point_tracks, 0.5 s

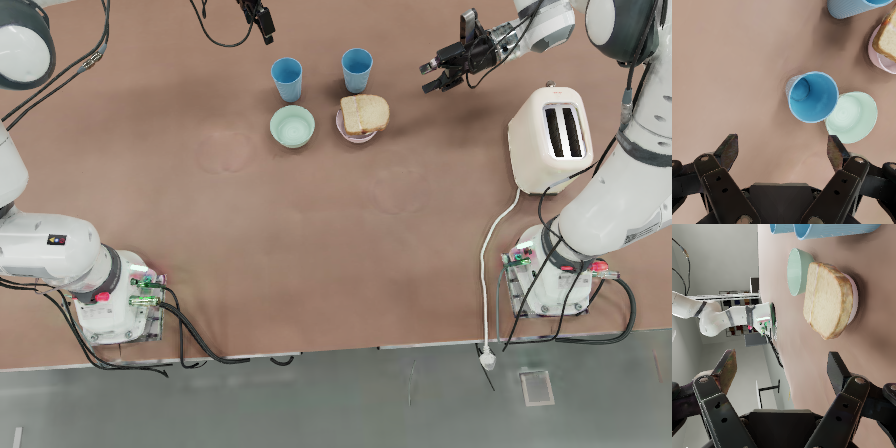R 213 -349 1065, -91 38 16, 26 21 94, 79. L -186 -469 1068, 10 41 91, 56 73 -39, 84. Camera 1079, -1 -29 -96
0: (469.7, 60.1, 1.046)
1: (421.3, 70.7, 1.019)
2: (424.1, 91.7, 1.112)
10: (246.5, -10.8, 0.959)
11: (271.0, 45.2, 1.047)
12: (250.4, 21.5, 1.088)

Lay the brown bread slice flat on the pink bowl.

done
